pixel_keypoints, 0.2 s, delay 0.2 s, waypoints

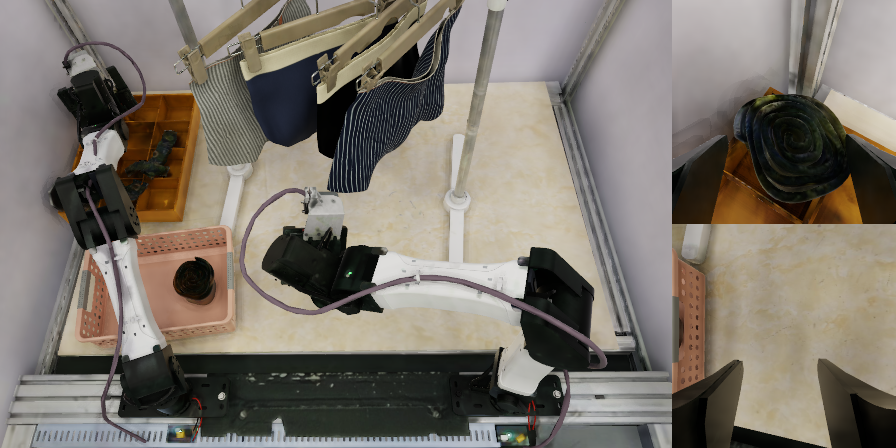R -53 62 878, -22 -35 91, 97 -2 23, 56. L -565 -300 1183, -48 -58 66, 85 -47 21, 86. Camera 955, -4 -48 -87

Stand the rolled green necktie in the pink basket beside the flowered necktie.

R483598500448552500492550500 L280355513294310515250338513
